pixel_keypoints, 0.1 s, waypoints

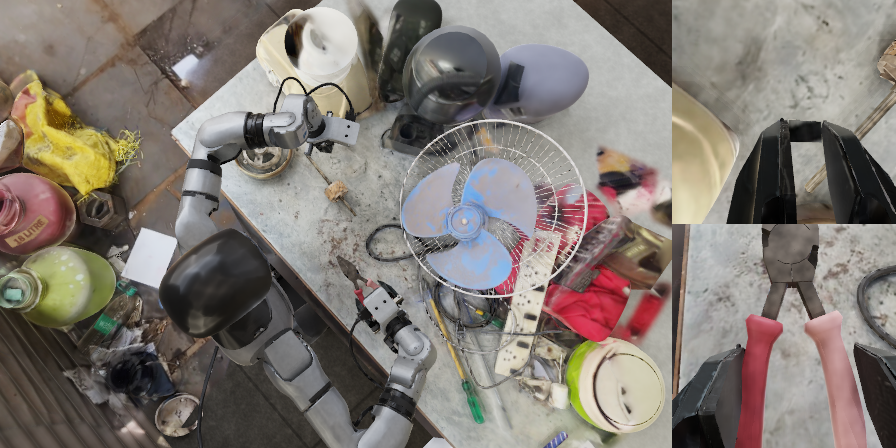R 73 150 855, -44 -47 76, 77 -63 6, 55. L -13 -175 894, 32 21 93, -22 96 -14, 16. Camera 938, -1 -14 -99

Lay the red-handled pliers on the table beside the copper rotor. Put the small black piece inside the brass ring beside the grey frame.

R539615523498583521519555523 L451351499468392504471380502
